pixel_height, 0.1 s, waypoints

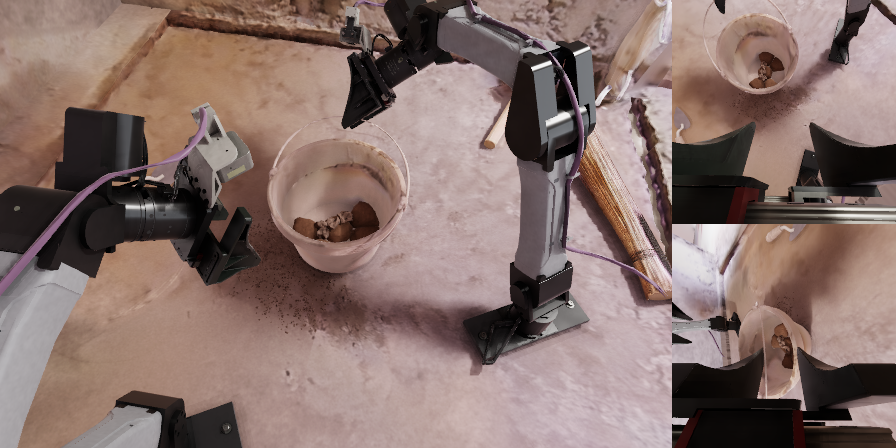R 26 567 653, -83 54 -16, 28 64 71, 50. L -128 491 344, 67 58 46, 57 -1 -82, 87. Camera 771, 0 81 59, 100 0 0

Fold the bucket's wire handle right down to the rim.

R356132157493496507501 L237234280500499501501
